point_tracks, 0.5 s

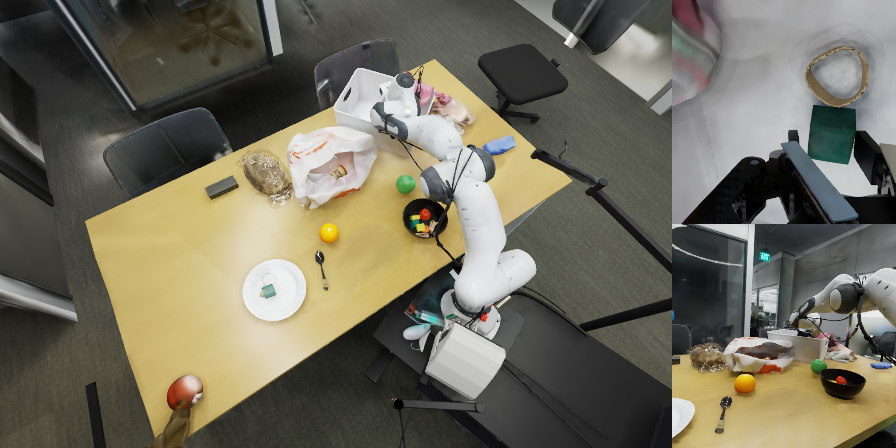R 215 -465 1536, -10 14 98, -40 90 -17, 46. Camera 1194, 0 -45 -89
0: (389.7, 109.7, 1.418)
1: (385.6, 116.2, 1.541)
2: (380.3, 128.4, 1.530)

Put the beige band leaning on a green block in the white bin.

0: (391.8, 106.8, 1.392)
1: (387.3, 113.5, 1.516)
2: (381.9, 125.9, 1.505)
